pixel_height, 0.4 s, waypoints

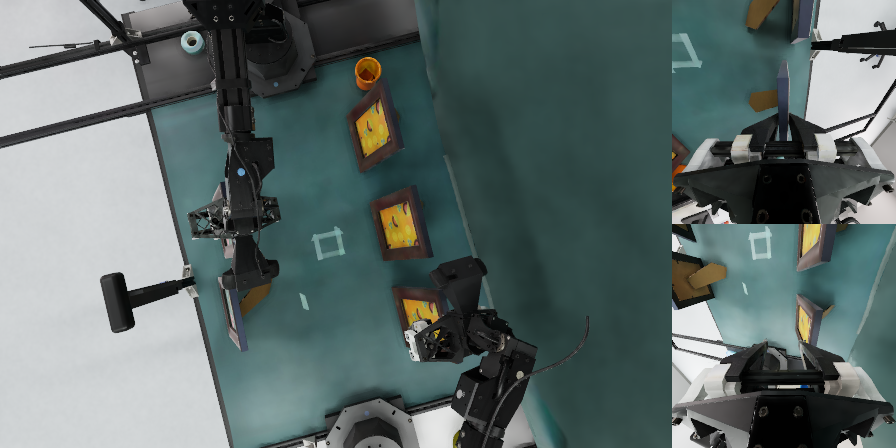R 165 709 -153, -29 95 -7, 93 30 22, 52. L -201 757 39, -35 94 -4, -91 -35 -21, 13. Camera 940, 0 100 4, 100 0 0

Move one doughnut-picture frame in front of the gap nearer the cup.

R353339232502497499501 L294198196497498500487
